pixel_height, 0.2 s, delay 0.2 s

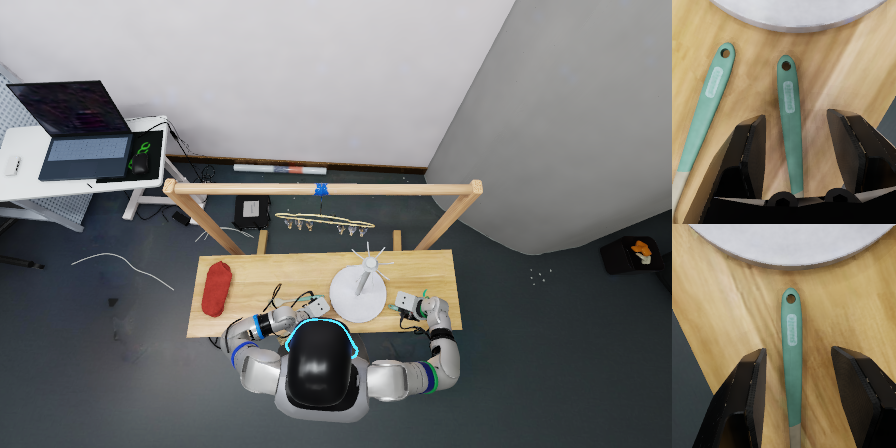R 246 1115 126, -40 91 14, 34 1 94, 39. L -54 1120 103, 35 91 23, 57 -1 -82, 38. Camera 1161, 1 93 37, 100 -1 0

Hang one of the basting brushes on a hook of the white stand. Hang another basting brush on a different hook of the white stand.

R401309026500498499501 L317314019502500501501
